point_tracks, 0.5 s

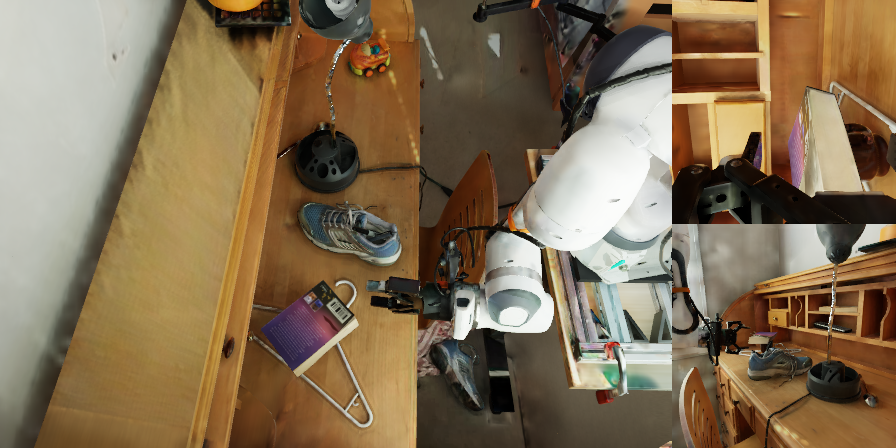R 65 142 961, -98 -8 21, 15 46 87, 86. Camera 1052, -2 -44 -90
0: (427.3, 300.2, 0.936)
1: (365.2, 284.6, 0.915)
2: (369.9, 301.8, 1.007)

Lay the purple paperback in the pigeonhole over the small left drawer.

0: (425.8, 297.8, 0.948)
1: (365.4, 287.8, 0.913)
2: (366.9, 303.7, 1.007)
